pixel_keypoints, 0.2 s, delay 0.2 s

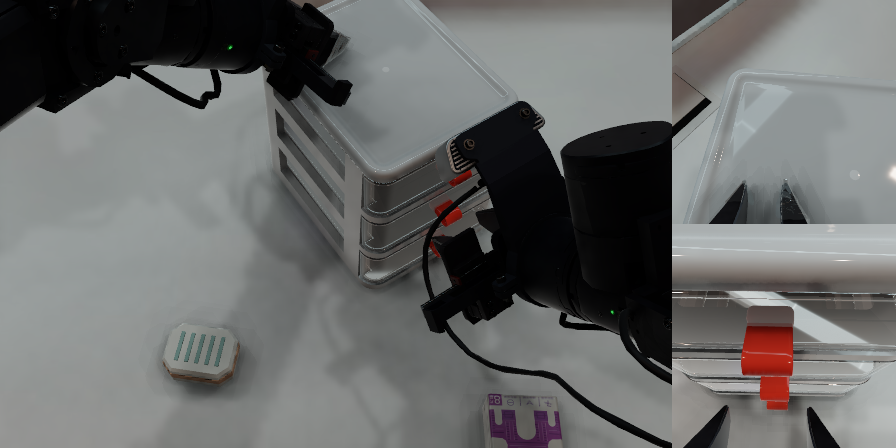R 99 7 617, -43 -18 89, 83 -46 31, 41. L -7 -141 615, 61 -12 78, 66 63 -41, 13. Camera 601, 0 -55 -83

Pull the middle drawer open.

R725558525590523519646475516 L375230514502272514471234518
